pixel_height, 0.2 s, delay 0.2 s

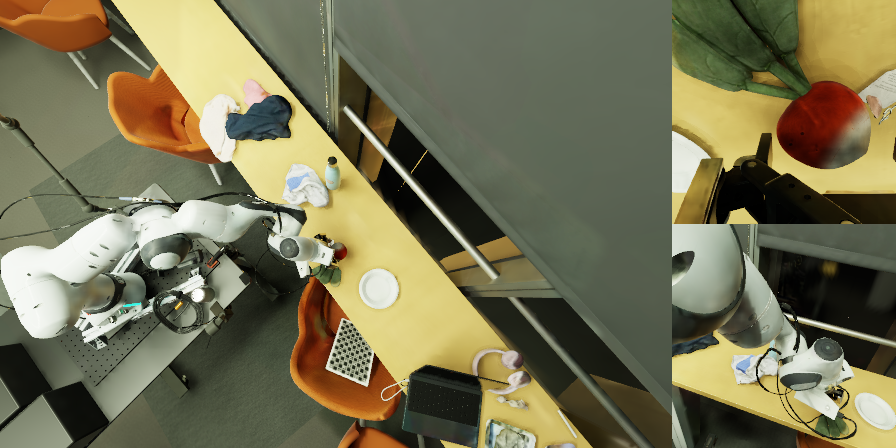R -18 1287 185, 42 90 10, -36 7 93, 89. Camera 1352, -1 97 23, 100 1 0

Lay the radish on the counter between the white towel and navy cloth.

R337251042500501500500
